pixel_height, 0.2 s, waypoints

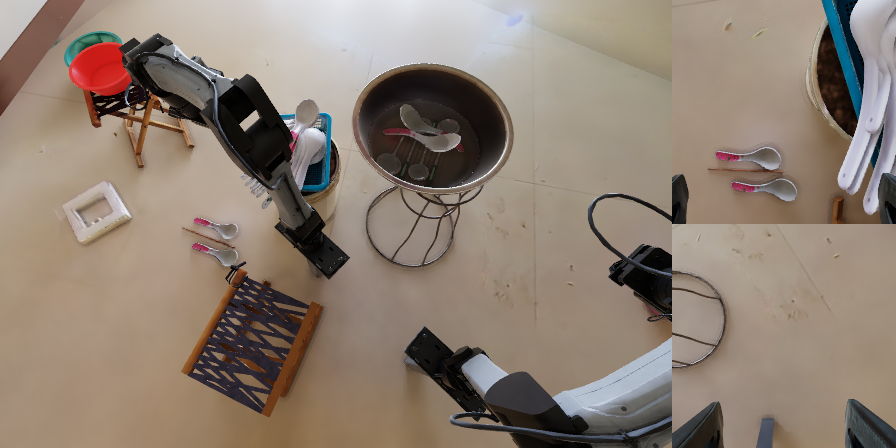R 487 501 92, 31 90 31, 73 -2 -68, 59. L -312 635 518, 8 94 32, 94 3 -33, 93. Camera 1169, 0 94 35, 100 0 0

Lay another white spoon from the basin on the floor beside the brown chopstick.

R636279669500500500501 L243101562502529496501
